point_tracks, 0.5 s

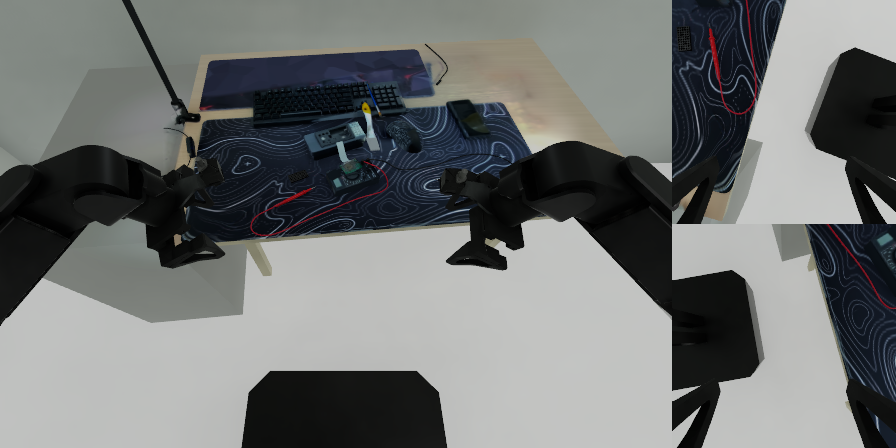R 190 13 481, -43 39 81, 17 -85 50, 99. L -204 5 488, 41 32 86, 36 81 -47, 99. Base. Camera 601, 0 -51 -86
0: (524.3, 197.5, 0.384)
1: (454.9, 265.9, 0.451)
2: (453.1, 201.9, 0.511)
10: (140.3, 198.5, 0.385)
11: (217.7, 258.7, 0.460)
12: (205.8, 199.4, 0.516)
base: (0.000, 0.000, 0.000)

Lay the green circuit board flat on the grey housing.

0: (524.2, 197.5, 0.384)
1: (454.8, 265.9, 0.452)
2: (453.1, 201.9, 0.511)
10: (140.2, 198.8, 0.385)
11: (217.6, 258.8, 0.460)
12: (205.6, 199.5, 0.516)
base: (0.025, -0.001, 0.000)
